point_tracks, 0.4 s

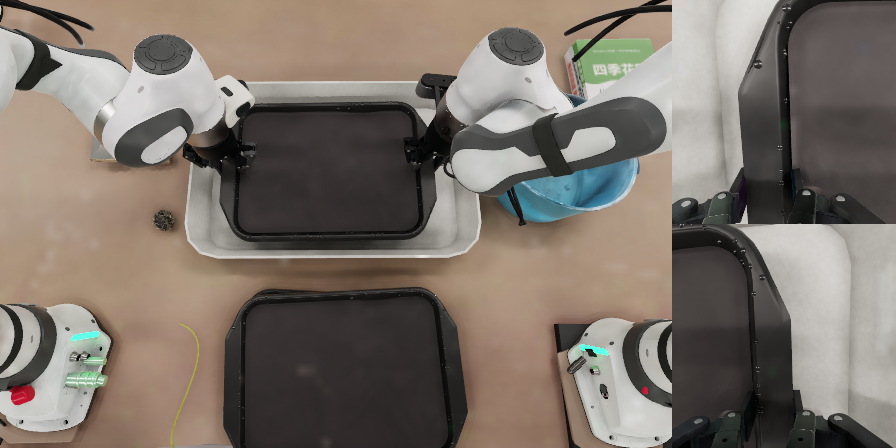R 182 -120 866, -12 30 95, 99 3 12, 34. L -214 -113 868, 2 29 96, 100 -1 -1, 38. Camera 860, 0 -28 -96
0: (447.0, 136.2, 0.752)
1: (412.4, 164.6, 0.863)
2: (438.2, 165.7, 0.869)
10: (214.1, 140.5, 0.753)
11: (245.2, 168.5, 0.868)
12: (217.1, 168.9, 0.868)

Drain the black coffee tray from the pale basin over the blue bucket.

0: (448.4, 139.5, 0.770)
1: (423.3, 167.0, 0.883)
2: (432.7, 167.4, 0.885)
10: (224.1, 141.1, 0.770)
11: (243.2, 168.6, 0.885)
12: (233.6, 168.6, 0.885)
